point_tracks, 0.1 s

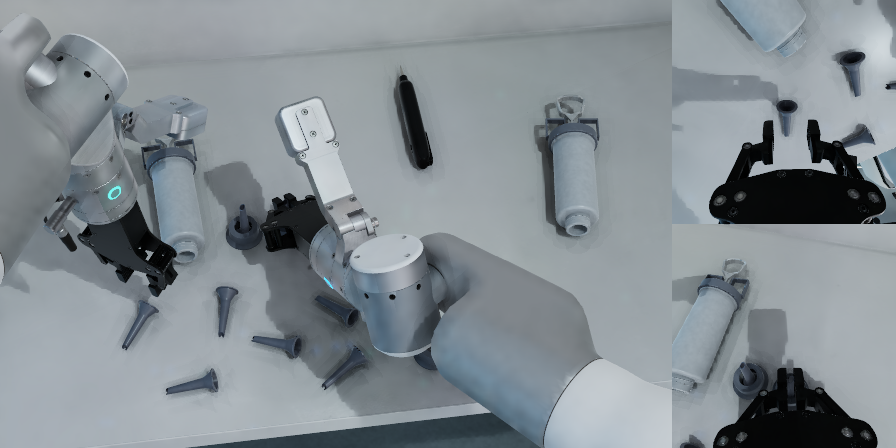R -54 -18 953, -40 -30 87, 89 -37 28, 6. L -186 48 875, 4 53 85, 90 35 -26, 28. Camera 802, 0 -59 -81
0: (329.4, 244.0, 0.849)
1: (272.9, 211.1, 0.949)
2: (295.2, 202.1, 0.956)
10: (108.5, 205.7, 0.773)
11: (161.6, 283.5, 0.869)
12: (118.9, 265.0, 0.882)

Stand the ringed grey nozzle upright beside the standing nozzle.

0: (330.0, 244.8, 0.849)
1: (256.7, 217.8, 0.944)
2: (311.8, 195.5, 0.961)
10: (108.6, 205.9, 0.773)
11: (164.4, 284.9, 0.868)
12: (116.3, 264.0, 0.883)
